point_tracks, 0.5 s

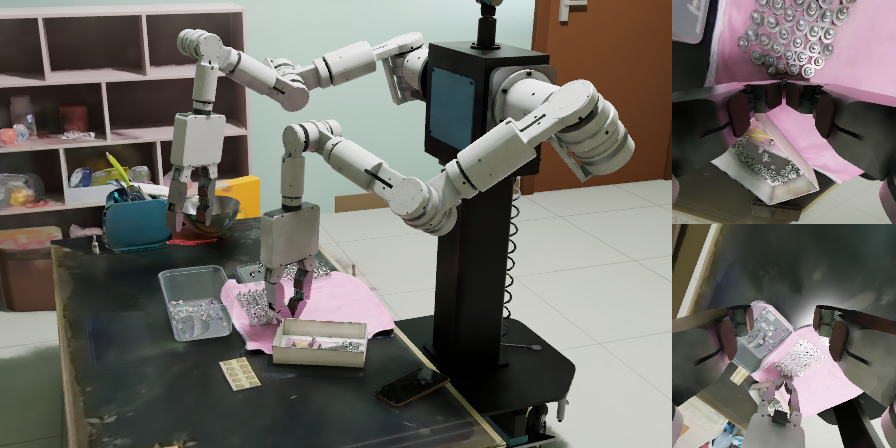R -377 -2 2023, -15 96 23, 51 -12 85, 101. L -116 230 1919, -5 95 32, 70 -19 69, 15. Camera 887, 0 -94 -34
0: (194.1, 177.5, 1.995)
1: (172.5, 226.2, 1.972)
2: (204.2, 220.3, 2.075)
10: (289.8, 272.9, 1.880)
11: (293.3, 316.7, 1.931)
12: (282.7, 320.6, 1.907)

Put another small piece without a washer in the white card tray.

0: (194.0, 177.5, 1.995)
1: (172.5, 226.2, 1.972)
2: (204.2, 220.3, 2.075)
10: (293.5, 252.8, 1.840)
11: (296.6, 298.1, 1.890)
12: (286.0, 301.7, 1.867)
